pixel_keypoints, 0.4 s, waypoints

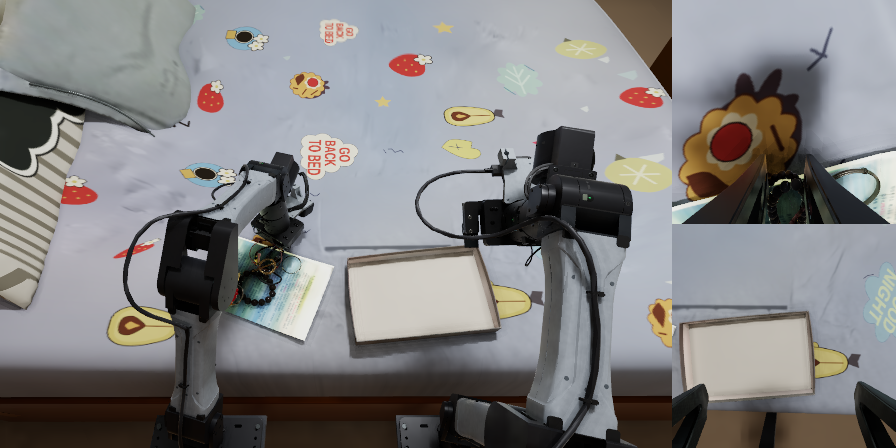R 261 5 661, -1 9 100, 100 -3 1, 98. L -127 46 959, 2 54 84, 84 45 -31, 27. Camera 869, 0 -55 -84

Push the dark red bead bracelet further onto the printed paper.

R695494500622506500696503500 L434458418456511429434492434
